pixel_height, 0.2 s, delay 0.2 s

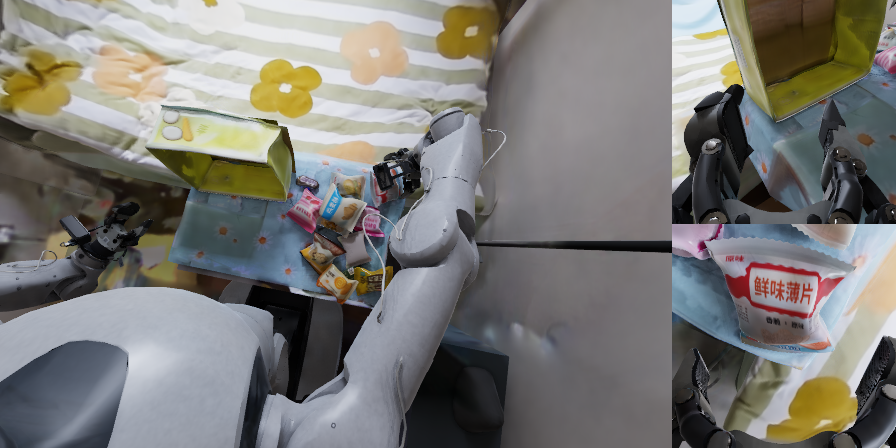R 178 781 249, -32 94 -11, -31 0 95, 121. L -537 720 131, 69 -1 72, 72 0 -69, 55. Camera 868, 0 99 14, 100 0 0

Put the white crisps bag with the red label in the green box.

R392181074500500500500 L141214148500500500501
